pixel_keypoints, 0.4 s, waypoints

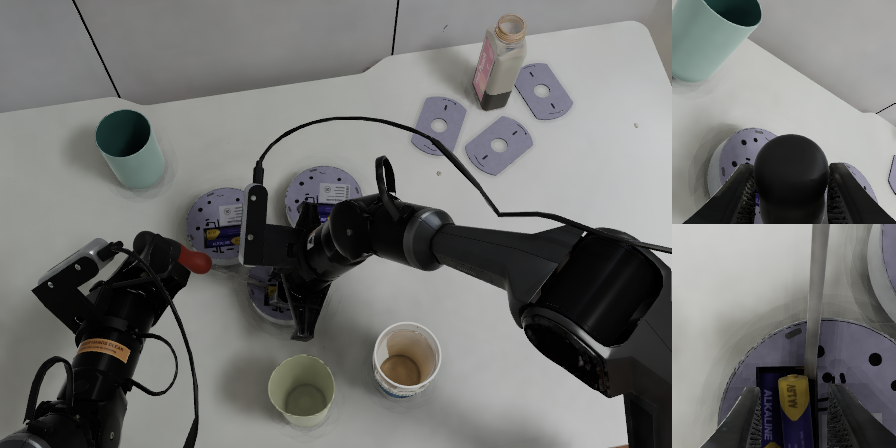R -69 77 930, -46 35 82, 3 -91 40, 27. L -204 32 824, 11 -68 72, 76 -41 -51, 29. Camera 941, 0 -39 -92

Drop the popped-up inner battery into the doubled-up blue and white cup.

R488549509445620509447571507 L278675500322536506305552494
